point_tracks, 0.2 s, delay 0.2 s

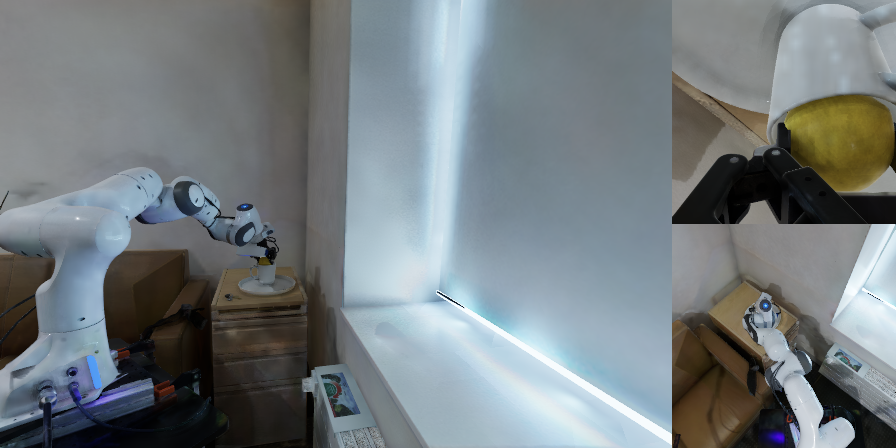R -338 183 1586, 12 75 65, -97 -6 24, 62. Camera 553, 2 -99 -13
0: (258.9, 244.4, 1.508)
1: (273.5, 262.8, 1.576)
2: (257.9, 261.4, 1.596)

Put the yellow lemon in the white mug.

0: (258.9, 244.6, 1.510)
1: (269.7, 262.6, 1.583)
2: (261.7, 261.8, 1.593)
